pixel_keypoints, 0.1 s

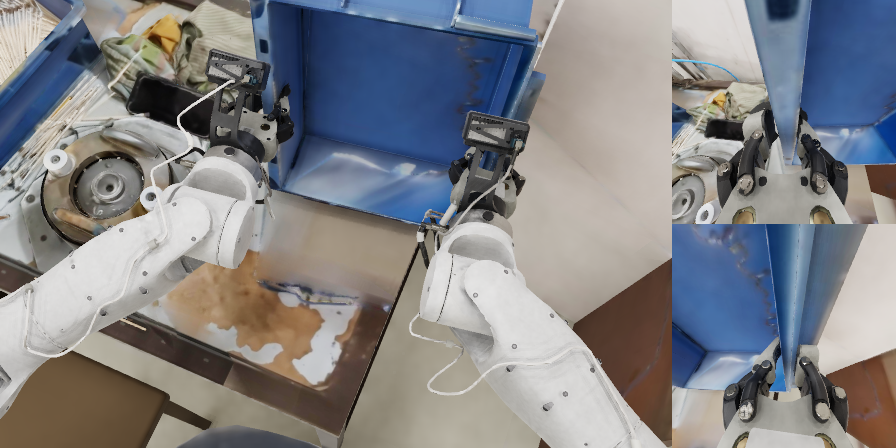R 203 -104 863, 23 -75 62, 97 23 -9, 12. L -86 -179 888, 25 -74 62, 96 25 -9, 21. Camera 996, 0 -37 -93

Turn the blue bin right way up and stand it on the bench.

R650464476648377493663381494 L407371475444301492431295490
